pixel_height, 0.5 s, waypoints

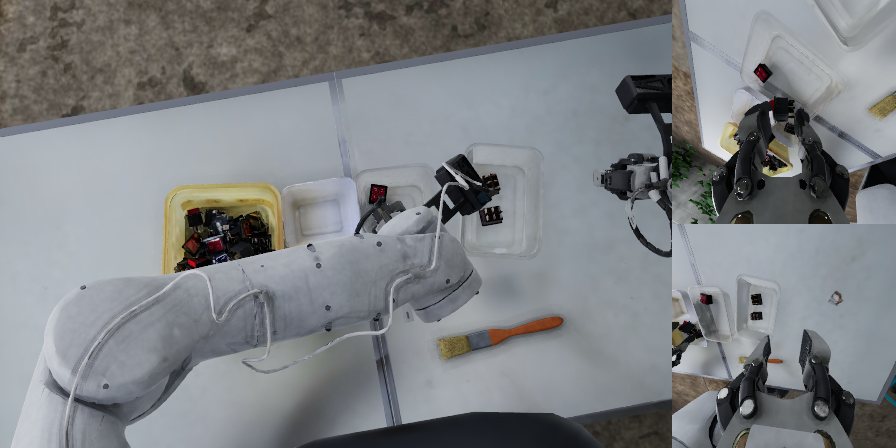R 359 902 270, -23 92 33, 97 20 12, 41. L 80 959 207, -3 94 33, 60 29 -75, 29. Camera 1078, 0 97 22, 100 0 0

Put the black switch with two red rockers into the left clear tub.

R630171186499500500501 L405234099500503497487
